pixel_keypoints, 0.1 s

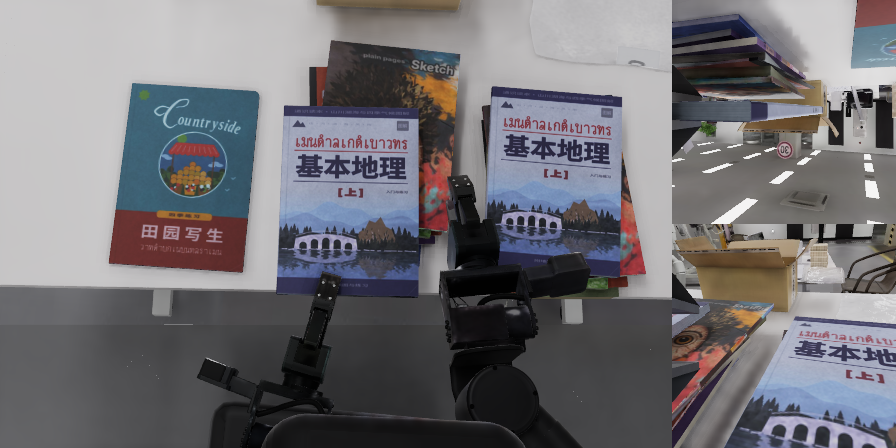R 160 -37 1071, -8 -73 67, 5 67 74, 37. L -10 82 1066, 27 -94 22, 0 -23 -97, 11. Camera 1152, 0 -22 -98

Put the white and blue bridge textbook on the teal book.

L441735490469599493469602484
